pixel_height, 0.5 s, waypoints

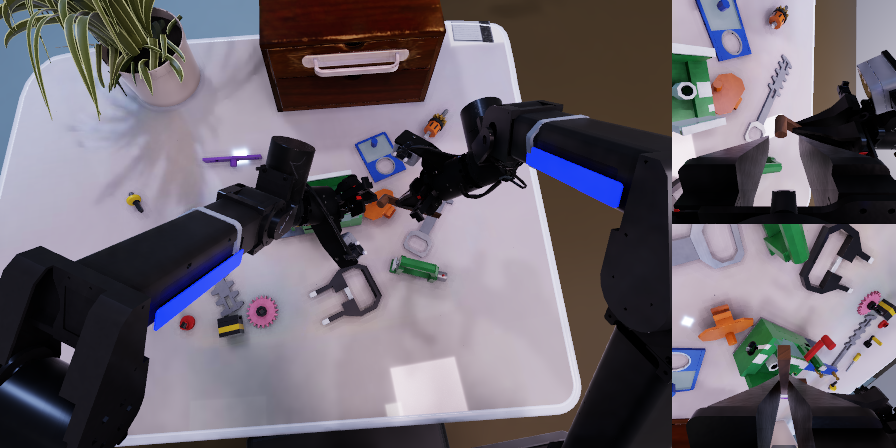R 104 599 231, -61 79 -3, -53 -44 -72, 6. L 38 576 226, 74 60 29, 62 -78 2, 30. Camera 759, -2 95 30, 100 2 0

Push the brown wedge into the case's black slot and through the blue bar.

R402202162500499501494 L379199158500500498499
